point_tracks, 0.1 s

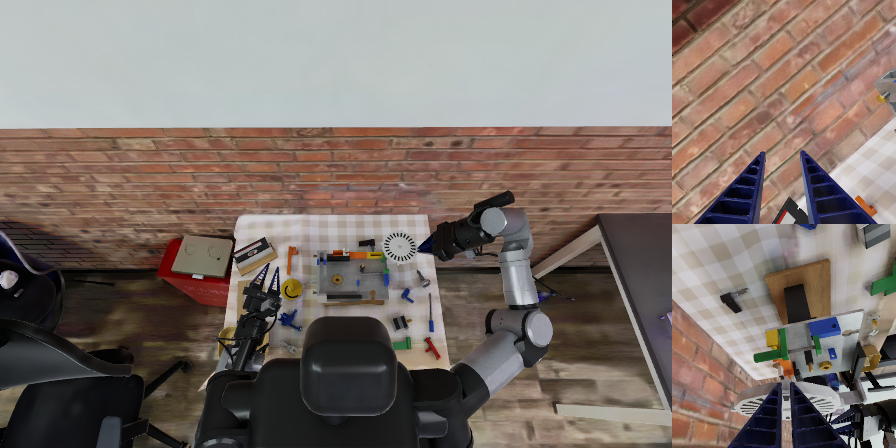R 266 82 1073, -52 34 79, -19 85 -49, 9. L -198 137 1066, 30 -91 28, 78 40 49, 31. Camera 1296, 0 -45 -89
0: (450.1, 238.4, 0.979)
1: (420.7, 245.9, 1.080)
2: (420.0, 254.0, 1.066)
10: (259.0, 305.3, 1.033)
11: (279.8, 270.5, 1.079)
12: (265.7, 265.0, 1.054)

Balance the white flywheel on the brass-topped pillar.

0: (448.7, 238.1, 0.970)
1: (419.3, 247.5, 1.069)
2: (419.0, 253.2, 1.059)
10: (259.3, 305.5, 1.034)
11: (280.7, 270.8, 1.076)
12: (267.0, 265.4, 1.051)
